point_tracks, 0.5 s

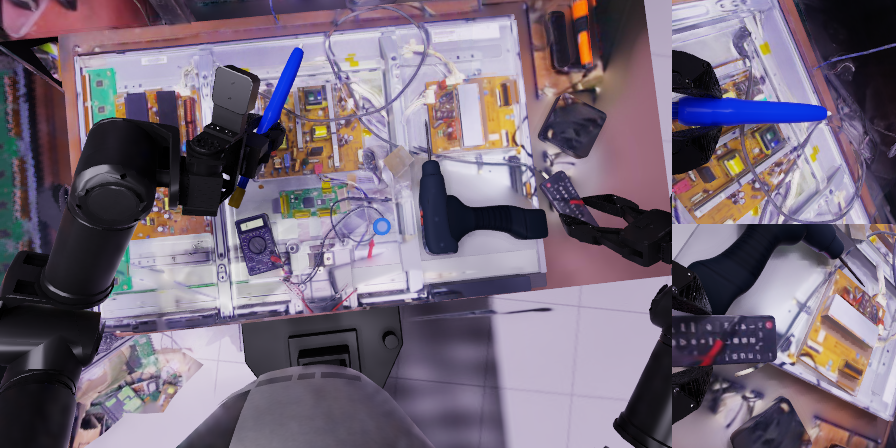R 478 -30 680, -31 -38 87, 82 -57 4, 50. L -126 -189 632, 18 -54 82, 92 38 5, 26. Camera 760, 2 -3 -100
0: (638.6, 233.2, 0.575)
1: (559.9, 218.8, 0.678)
2: (587.4, 199.1, 0.681)
10: (242.6, 145.6, 0.534)
11: (279.9, 127.9, 0.634)
12: (257.2, 118.3, 0.631)

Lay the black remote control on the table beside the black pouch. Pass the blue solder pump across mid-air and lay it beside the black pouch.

0: (642.8, 220.7, 0.648)
1: (583.5, 200.5, 0.753)
2: (594.1, 196.1, 0.754)
10: (273.5, 117.3, 0.525)
11: (307.7, 108.7, 0.626)
12: (301.3, 99.3, 0.621)
